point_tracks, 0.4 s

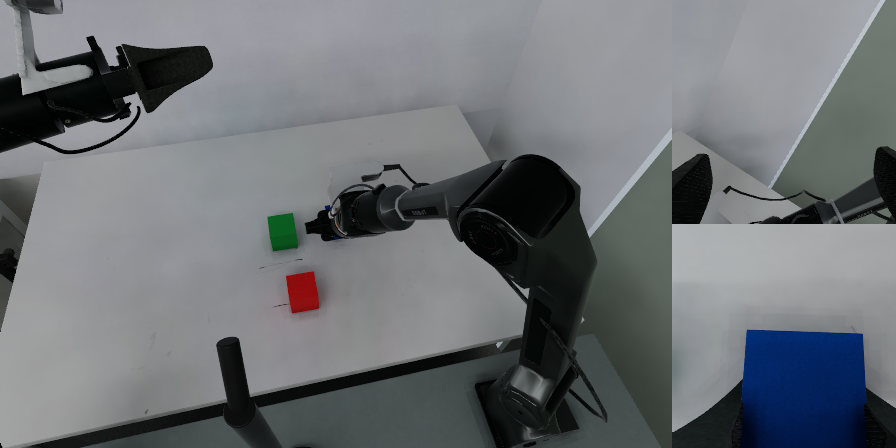R 9 1 828, -13 6 99, 97 -17 14, 47. L -147 -160 427, 87 -38 32, 45 33 -83, 94. Camera 700, -1 -59 -81
0: (351.0, 220.3, 0.709)
1: (323.4, 227.4, 0.823)
2: (357.5, 221.3, 0.833)
10: (58.2, 97.3, 0.389)
11: (198.3, 63.3, 0.379)
12: (179.8, 61.5, 0.474)

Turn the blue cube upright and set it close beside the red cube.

0: (358.7, 185.8, 0.648)
1: (329.9, 199.7, 0.759)
2: (341.6, 200.0, 0.765)
10: (58.1, 97.3, 0.389)
11: (198.2, 63.3, 0.379)
12: (179.7, 61.5, 0.474)
